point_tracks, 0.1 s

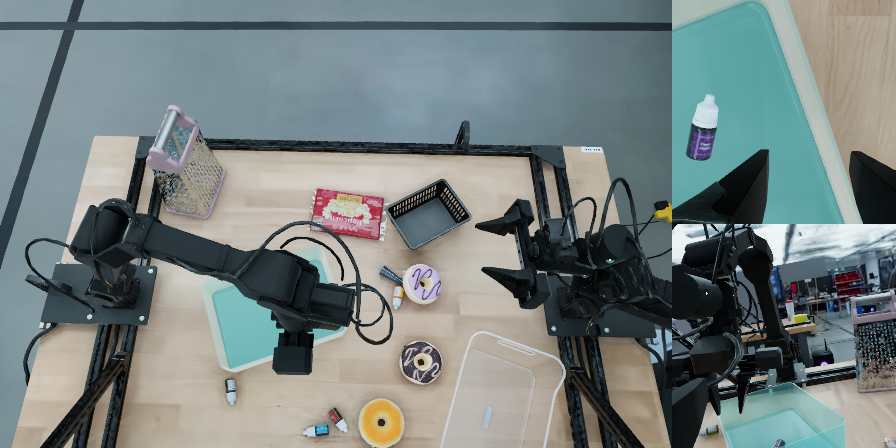R 250 40 853, -98 -12 -14, 3 -84 55, 80. L -62 191 915, 9 48 87, -4 88 -48, 32. Camera 1024, 0 -42 -91
0: (550.7, 256.0, 0.870)
1: (489.0, 274.4, 0.826)
2: (481.0, 223.0, 0.880)
10: (290.4, 307.2, 0.810)
11: (300.5, 344.1, 0.902)
12: (302.6, 315.8, 0.928)

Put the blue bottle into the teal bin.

10: (292.2, 311.0, 0.810)
11: (302.2, 347.5, 0.902)
12: (304.2, 319.1, 0.927)
